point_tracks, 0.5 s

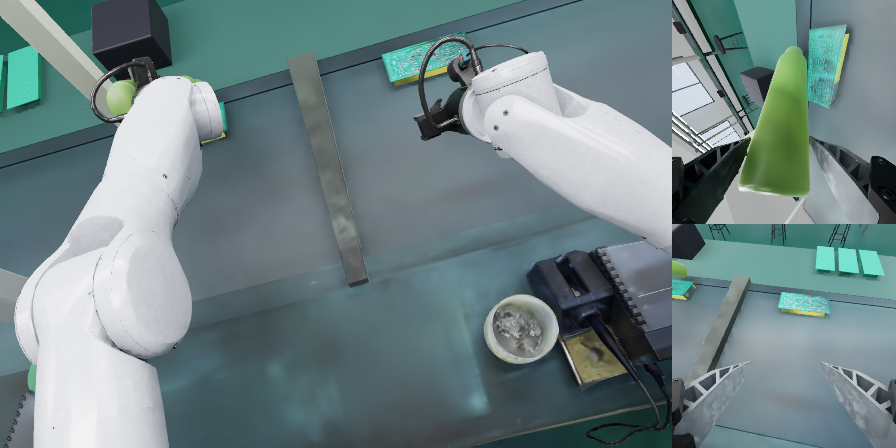R 181 -175 773, -5 -20 98, 92 -38 -3, 82. L -338 -215 850, -51 -32 80, 12 89 43, 68. Camera 857, -17 -36 -92
0: (476.5, 110.3, 0.655)
1: (420.9, 124.8, 0.774)
2: (481.4, 99.5, 0.771)
10: (155.4, 108.4, 0.754)
11: (147.5, 124.5, 0.869)
12: (132.6, 73.5, 0.831)

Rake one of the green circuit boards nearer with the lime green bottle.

10: (138.2, 104.8, 0.742)
11: (124.8, 109.8, 0.845)
12: (115.2, 81.6, 0.823)
